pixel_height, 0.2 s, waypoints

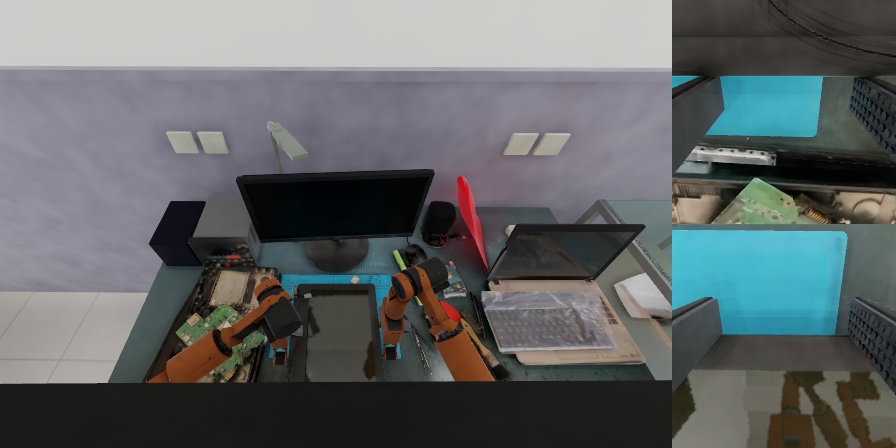R 134 830 266, 3 100 1, 1 1 -100, 71. L -141 832 255, -3 100 0, 1 0 -100, 71. Base. Camera 864, 0 77 64, 100 0 0

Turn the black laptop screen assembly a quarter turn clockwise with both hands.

R384342029500501501502 L287345027500500499501 B500500500
